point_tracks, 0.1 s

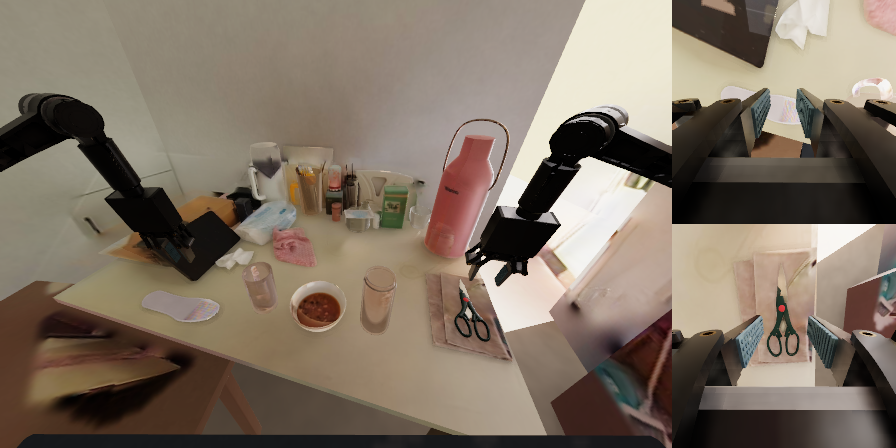R 378 135 543, 7 75 66, 95 16 -28, 51. L -415 87 579, 0 74 68, 100 -2 2, 30. Base. Camera 547, -1 -85 -53
0: (506.8, 244.9, 0.464)
1: (469.3, 274.2, 0.553)
2: (501.4, 280.6, 0.533)
10: (157.3, 223.4, 0.498)
11: (191.7, 256.0, 0.580)
12: (173.1, 256.4, 0.579)
base: (0.000, 0.000, 0.000)

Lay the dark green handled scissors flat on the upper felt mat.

0: (509.6, 241.4, 0.455)
1: (470.1, 271.5, 0.545)
2: (504.6, 278.2, 0.524)
10: (157.2, 223.3, 0.498)
11: (191.9, 255.9, 0.580)
12: (172.8, 256.4, 0.579)
